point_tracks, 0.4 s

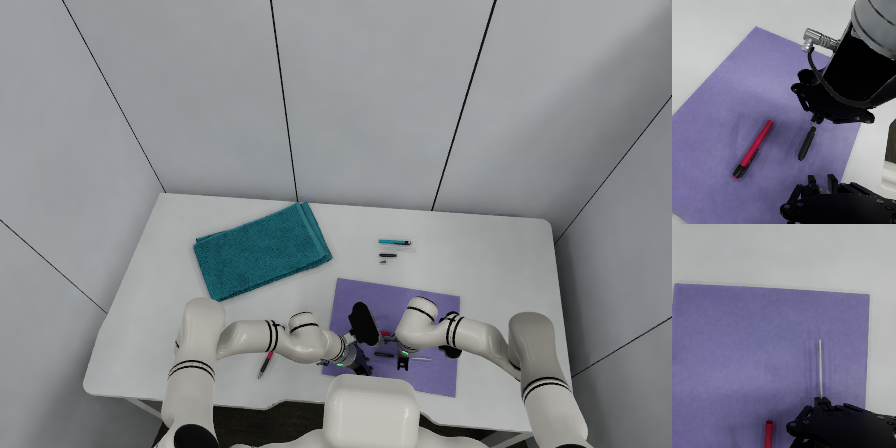R 158 322 1287, 1 45 89, -9 89 -45, 2. L 73 337 1268, 40 38 83, 35 78 -52, 18. Camera 1316, -1 -48 -87
0: (406.0, 344.1, 1.180)
1: (401.1, 351.9, 1.292)
2: (400.7, 361.1, 1.282)
10: (347.4, 355.9, 1.168)
11: (369.4, 371.8, 1.258)
12: (363.5, 357.3, 1.278)

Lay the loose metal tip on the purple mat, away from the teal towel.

0: (402.5, 346.0, 1.178)
1: (397.8, 354.9, 1.289)
2: (397.5, 363.1, 1.280)
10: (341.5, 351.4, 1.177)
11: (367.1, 369.0, 1.261)
12: (363.5, 353.7, 1.281)
